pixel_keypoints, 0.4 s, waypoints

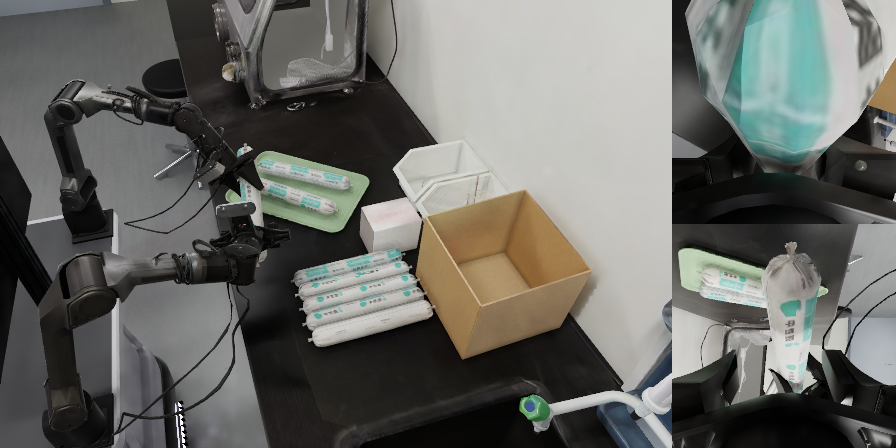R -183 13 1172, -5 -30 95, -99 11 -2, 67. L -201 -79 1264, 59 73 34, 74 -33 -59, 39. Camera 1039, 0 -71 -70

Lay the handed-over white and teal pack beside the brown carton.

R411515545438482536399491541 L384394502424446505412457499
